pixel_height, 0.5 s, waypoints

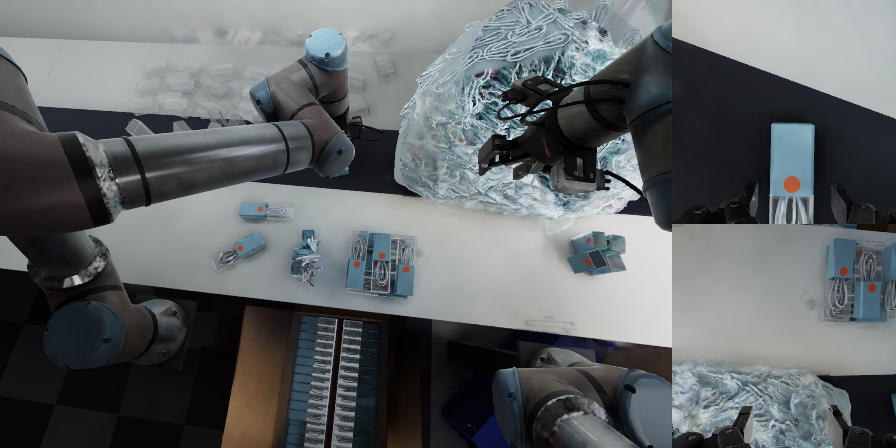R 275 498 261, -12 98 13, -98 -14 11, 62. L -39 695 448, 0 100 0, -98 0 -21, 62. Camera 754, -5 95 31, 100 6 0

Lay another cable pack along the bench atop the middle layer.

R500170256500500500501 L337156015500500500501
